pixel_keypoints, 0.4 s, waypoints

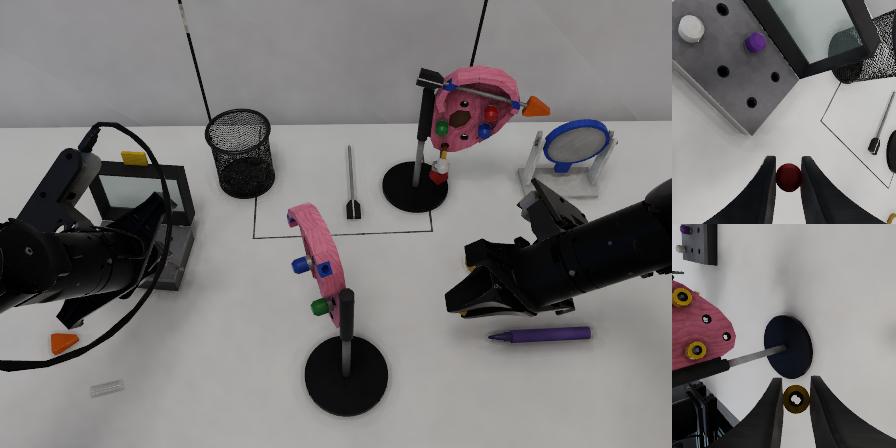R 129 80 582, -70 38 61, 72 37 59, 16. L -205 37 632, 20 1 98, 64 -75 -12, 15. Camera 623, -1 -62 -78

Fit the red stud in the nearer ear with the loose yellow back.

R766588437638640449649660425 L264573450349554455343582449
